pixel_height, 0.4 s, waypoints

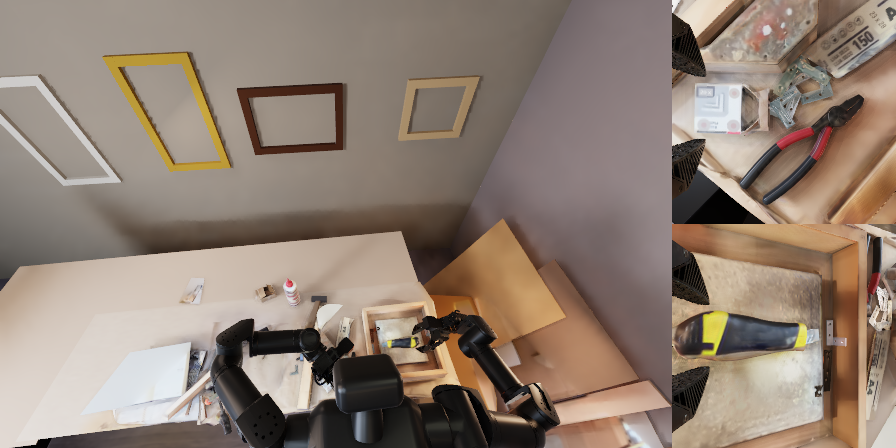R 327 1271 410, -54 84 -4, -7 0 100, 58. L -60 1260 261, 0 100 0, 67 0 -74, 58. Camera 1336, -2 75 66, 100 2 0

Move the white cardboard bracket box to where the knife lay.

R419337112499500500486 L328379076500500500501
